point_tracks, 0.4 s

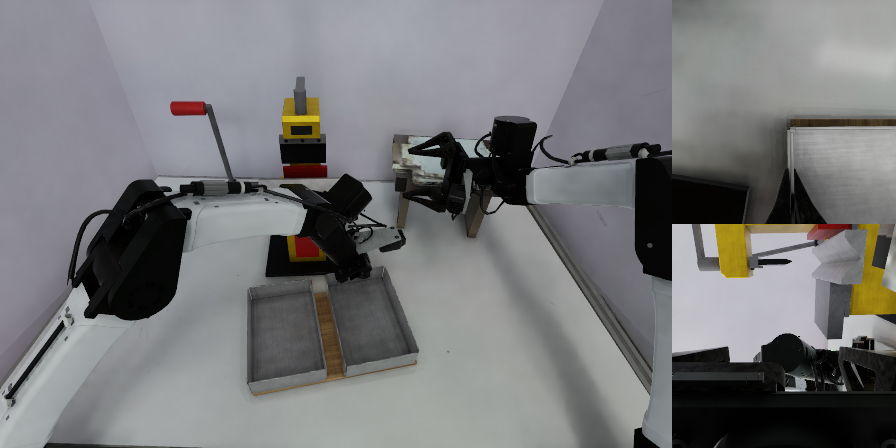R 144 -94 636, -100 3 1, 3 76 65, 95. L 60 105 702, 48 57 67, 20 67 -71, 2. Camera 589, 1 -75 -66
0: (474.9, 172.6, 0.635)
1: (415.5, 146.9, 0.599)
2: (408.2, 198.9, 0.674)
10: (337.2, 244.2, 0.622)
11: (366.1, 278.2, 0.695)
12: (363.4, 270.2, 0.710)

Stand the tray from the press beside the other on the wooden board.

0: (474.9, 172.6, 0.635)
1: (415.5, 146.9, 0.599)
2: (408.3, 199.0, 0.673)
10: (337.6, 249.1, 0.632)
11: (366.8, 283.2, 0.701)
12: (364.3, 275.9, 0.716)
